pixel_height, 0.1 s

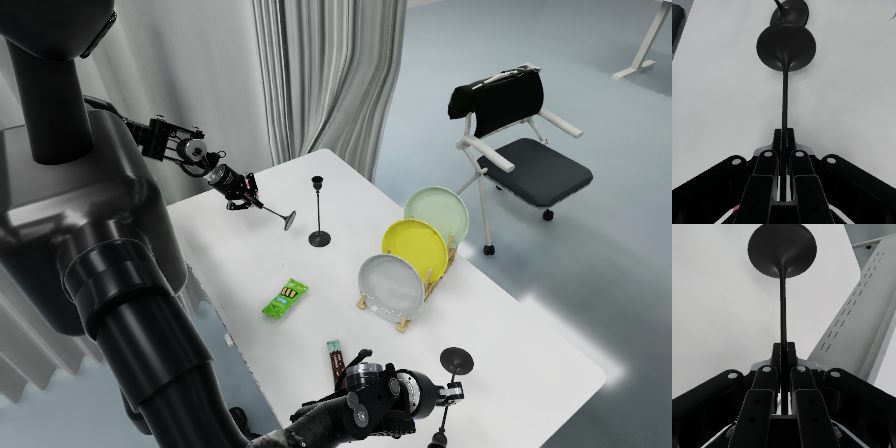R 210 764 337, 64 72 26, 76 -64 -12, 7. L -235 813 952, 60 79 13, -43 45 -79, 7. Camera 901, 0 68 73, 100 0 0

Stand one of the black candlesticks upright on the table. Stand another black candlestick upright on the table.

R451399142464462485493 L264197100514511506493
